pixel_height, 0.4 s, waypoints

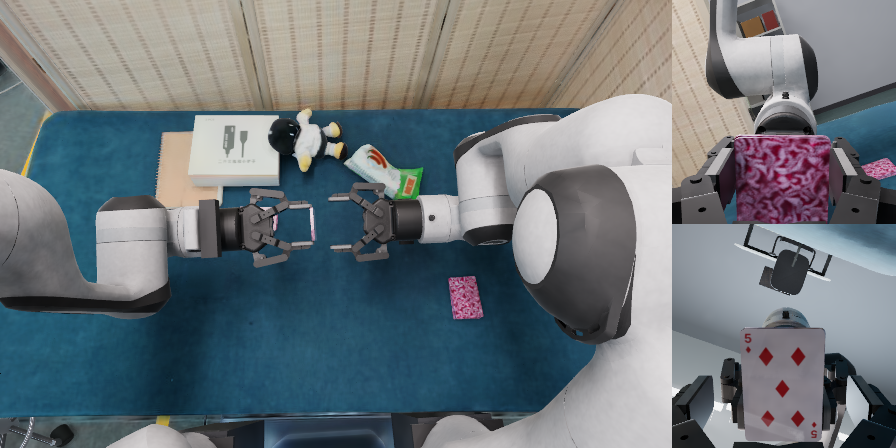R -6 708 294, -100 -1 -5, 4 34 -94, 78. L -57 672 276, 100 -1 6, 6 34 -94, 53. Camera 875, 0 92 38, 100 0 0

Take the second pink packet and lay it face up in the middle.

R318225163500499498499 L304226204500500501490
